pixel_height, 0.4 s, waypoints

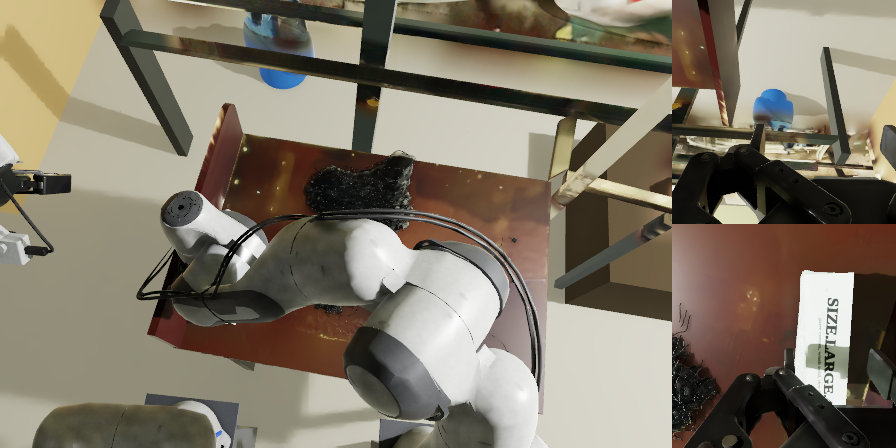R -229 1071 273, 0 99 -10, -100 0 0, 60. L -460 738 362, 6 88 48, -99 1 10, 88. Camera 1163, 1 93 36, 100 -2 0

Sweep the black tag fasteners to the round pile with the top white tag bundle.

R225288076500500500499 L042178426500500500500
